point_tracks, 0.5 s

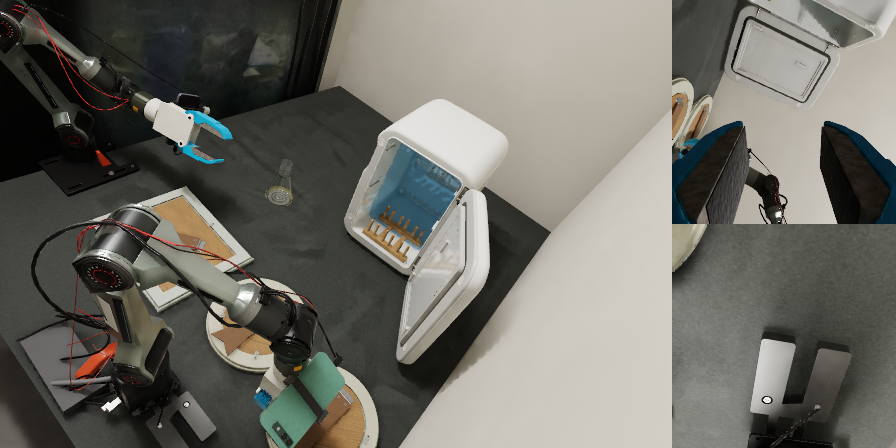R -126 343 806, -27 60 75, -56 54 -63, 25. L -284 -187 991, 86 49 -13, 43 -84 -33, 49. Camera 863, 27 -67 -69
0: (283.5, 376.3, 0.716)
1: (280.6, 386.4, 0.821)
2: (265.8, 404.6, 0.792)
10: (181.3, 125.7, 1.006)
11: (225.6, 135.4, 0.979)
12: (216.2, 160.6, 1.002)

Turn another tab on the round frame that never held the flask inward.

0: (284.1, 377.6, 0.720)
1: (280.3, 387.0, 0.825)
2: (265.9, 404.9, 0.796)
10: (181.4, 125.7, 1.006)
11: (225.7, 135.3, 0.980)
12: (216.3, 160.7, 1.002)
